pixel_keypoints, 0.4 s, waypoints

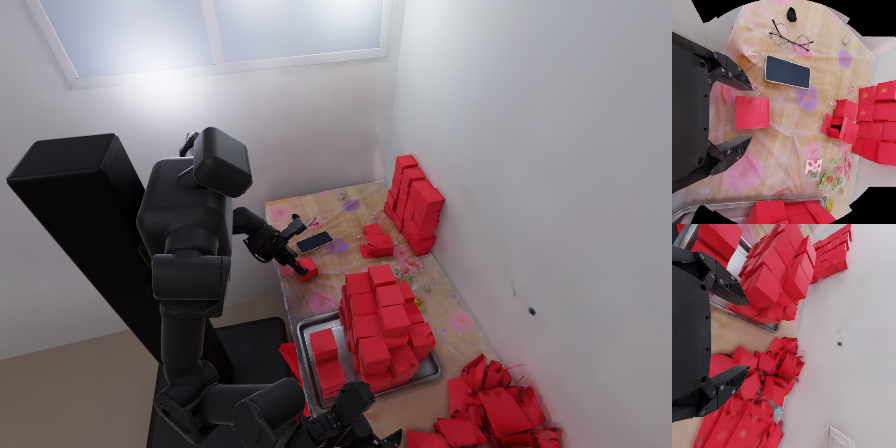R 121 426 782, 68 11 72, 55 57 -61, 108. L -127 153 1267, 43 43 80, 54 59 -61, 87. Camera 1056, 0 -71 -70

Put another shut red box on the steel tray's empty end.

L454549523478581519464551523
